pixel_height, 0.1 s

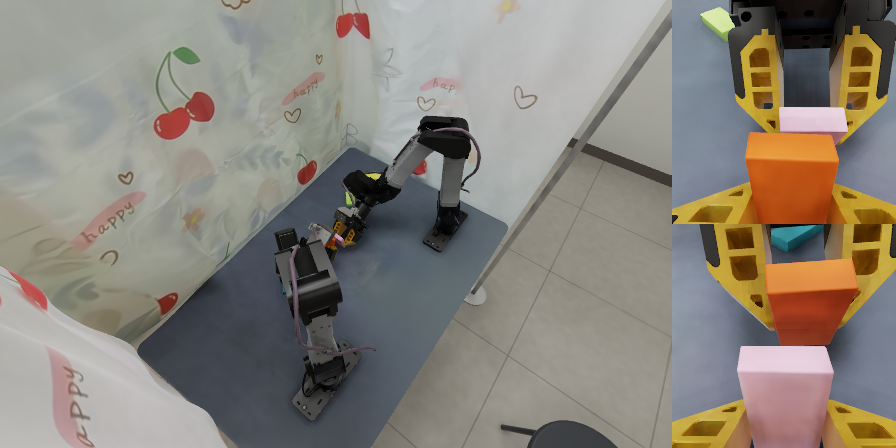R 17 881 617, -56 49 -67, -76 2 65, 30. L -26 864 581, 54 47 70, 78 3 -63, 29. Camera 919, 0 79 61, 100 0 0

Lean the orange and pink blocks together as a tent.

R341239038500500501494 L329247048500500500493
